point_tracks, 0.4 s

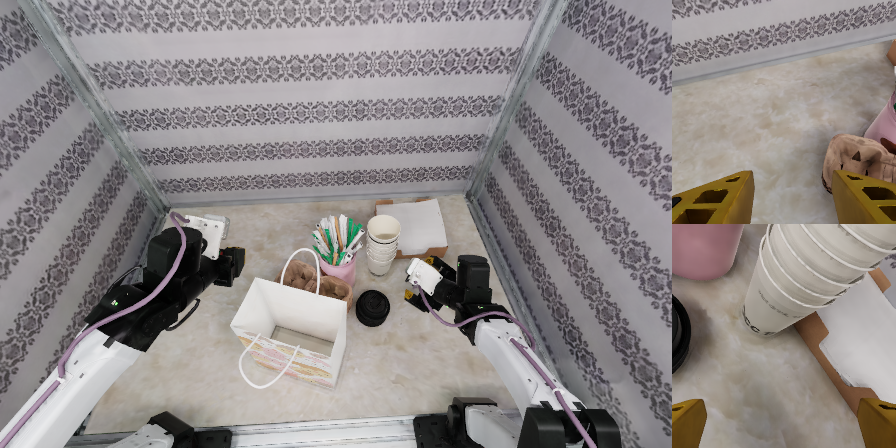R 212 140 804, -40 -16 90, 54 -84 9, 76. L -228 55 652, 13 -30 94, 99 15 -9, 40. Camera 849, -2 -63 -77
0: (452.4, 295.4, 0.695)
1: (408.6, 294.3, 0.799)
2: (427.7, 262.6, 0.808)
10: (195.0, 277.0, 0.538)
11: (240.6, 252.7, 0.649)
12: (213.2, 248.2, 0.654)

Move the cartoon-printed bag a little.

0: (451.6, 292.7, 0.676)
1: (409.4, 300.2, 0.777)
2: (419.2, 264.6, 0.789)
10: (205.6, 298.3, 0.514)
11: (253.4, 282.1, 0.626)
12: (230.9, 276.0, 0.635)
